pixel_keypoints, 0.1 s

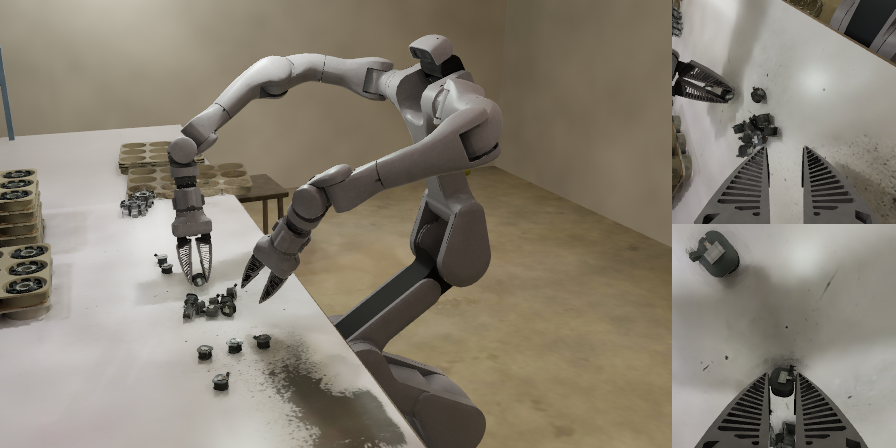R -362 142 1909, 12 99 5, 93 -13 34, 33. L -189 155 1696, -45 64 62, 77 64 -10, 45. Base. Camera 820, 0 -94 -34

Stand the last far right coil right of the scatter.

R356501495355570496370567493 L438544512428609506408577512 B500500500
